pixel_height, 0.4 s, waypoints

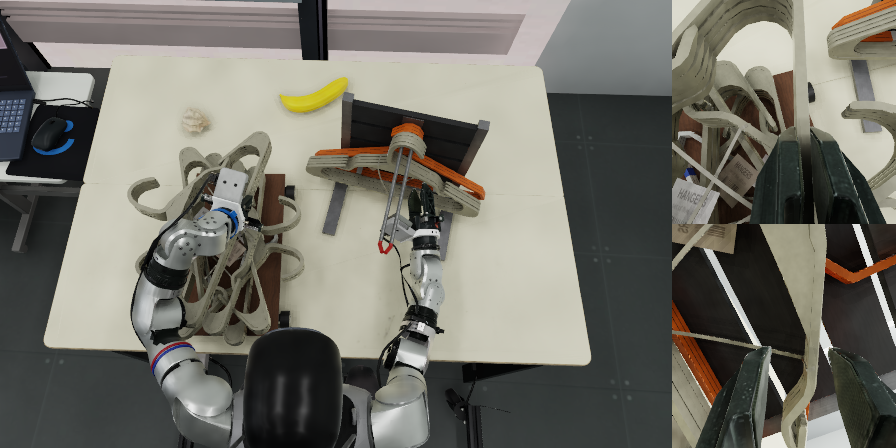R 177 941 456, -5 -9 99, 43 -90 -6, 33. L -167 872 408, 21 65 73, 96 1 -29, 6. Camera 1102, 0 93 38, 100 0 0

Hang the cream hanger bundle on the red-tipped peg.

R434195238502473493501 L258178279531515525494
